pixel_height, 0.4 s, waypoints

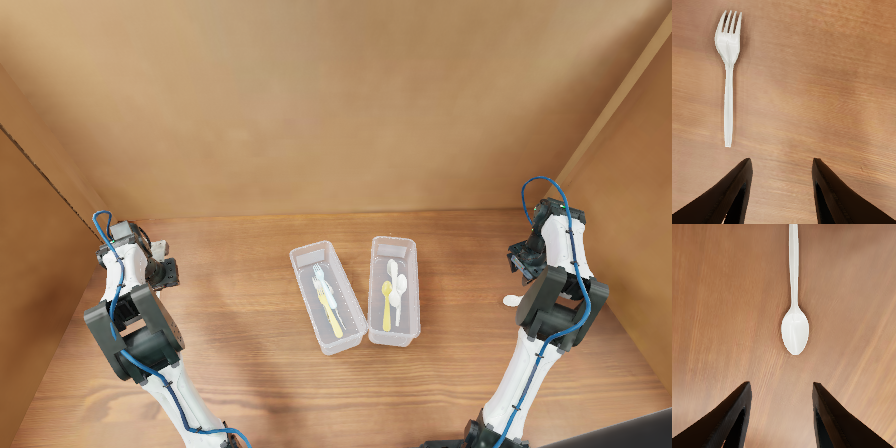R 518 764 484, 12 99 0, 30 -3 -95, 42. L -454 787 467, -6 96 27, 95 -3 31, 42. Camera 891, 1 75 66, 100 -1 0

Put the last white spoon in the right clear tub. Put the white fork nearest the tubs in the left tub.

R537282098502499502501 L140285093510508506501
